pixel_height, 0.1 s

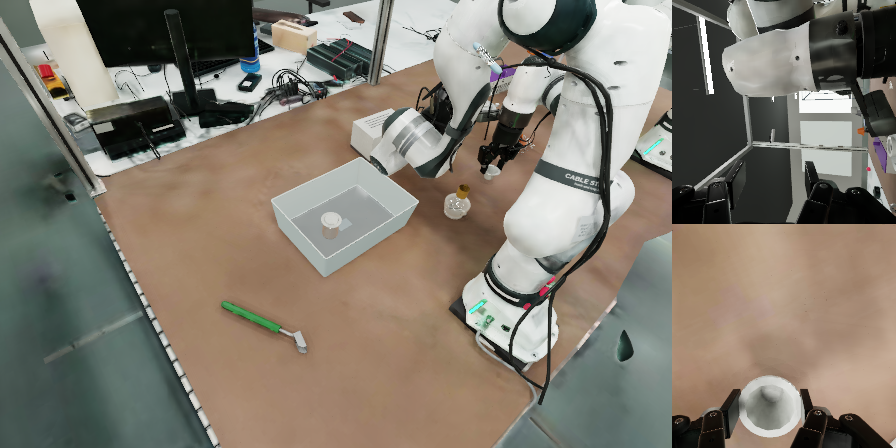R 562 739 901, 2 100 -3, 96 -1 28, 56. L 405 490 931, 73 -28 62, 18 96 22, 57. Camera 788, 5 76 65, 100 -7 0

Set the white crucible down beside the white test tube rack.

R488172038505501502460 L469092298500500500499
